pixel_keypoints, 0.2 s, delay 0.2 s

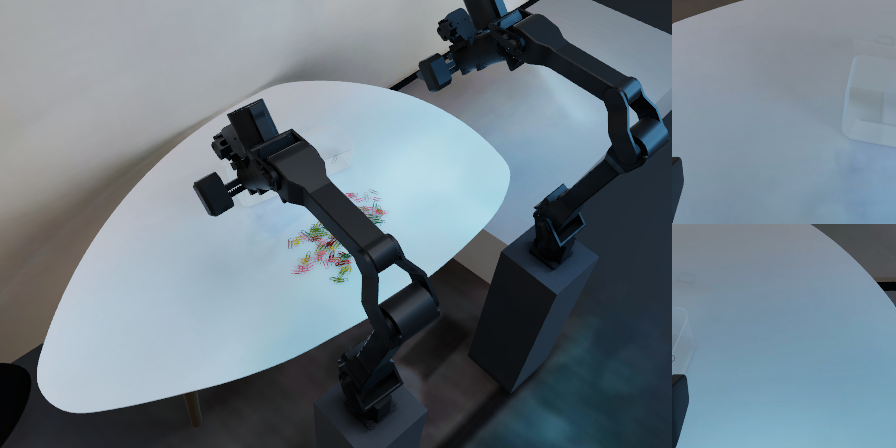R 202 -315 1313, -50 -1 87, 75 -50 43, 86. L -166 -84 1124, -44 -4 90, 78 -51 37, 86. Camera 1077, 0 -63 -77

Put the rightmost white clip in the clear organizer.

R642245500581281499619248501 L429438481429418483374465477
